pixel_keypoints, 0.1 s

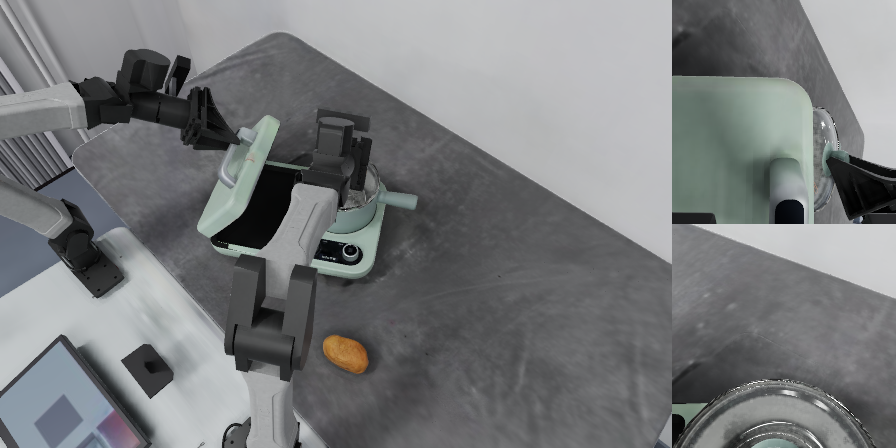R 17 -104 967, 19 -38 90, 97 20 -12, 49. L -206 -156 943, 84 13 53, 53 -38 -76, 20. Camera 918, 0 -56 -83

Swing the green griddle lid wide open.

R496448501489414500525423500 L310363516377368508375378493
